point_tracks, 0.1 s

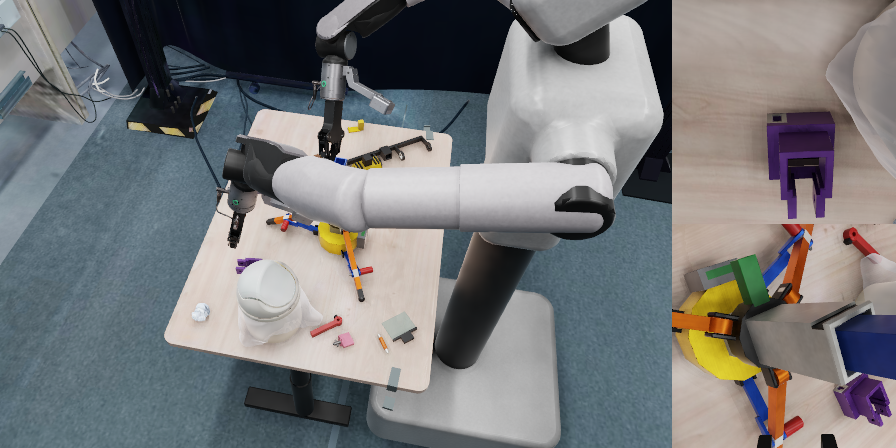R -15 -150 1244, -8 96 28, -48 21 -85, 26. L -231 34 1206, -27 56 78, -8 80 -60, 19. Camera 1121, 0 -60 -80
0: (333.6, 107.7, 1.210)
1: (334.2, 158.8, 1.264)
2: (324.5, 161.0, 1.224)
10: (241.0, 208.1, 1.112)
11: (232.5, 246.2, 1.195)
12: (235.8, 232.1, 1.218)

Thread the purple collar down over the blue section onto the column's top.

0: (333.6, 107.7, 1.210)
1: (334.1, 158.9, 1.264)
2: (324.4, 161.0, 1.225)
10: (240.6, 210.2, 1.118)
11: (232.5, 248.0, 1.200)
12: (235.7, 234.0, 1.223)
